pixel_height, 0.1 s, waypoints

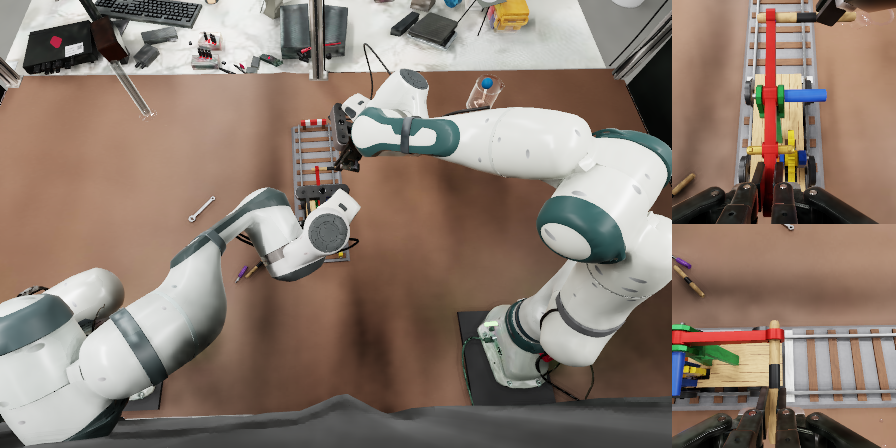R 24 912 591, -42 91 -3, -8 0 100, 9. L -23 920 415, -5 89 45, 100 1 9, 10. Camera 1117, 1 91 41, 100 -2 0

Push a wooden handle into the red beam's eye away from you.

R332166204500500501491 L322223197500500500490
